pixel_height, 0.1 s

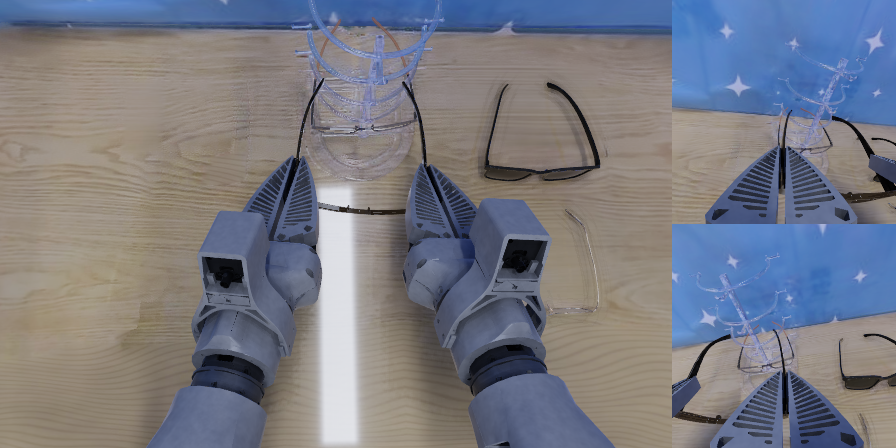R 107 569 135, -11 63 77, 98 19 -1, 4. L -36 568 143, 18 53 83, 98 -18 -9, 5. Camera 703, 1 99 15, 100 -1 0

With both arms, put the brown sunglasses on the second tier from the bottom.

R426164136501499500496 L296158136500498500495
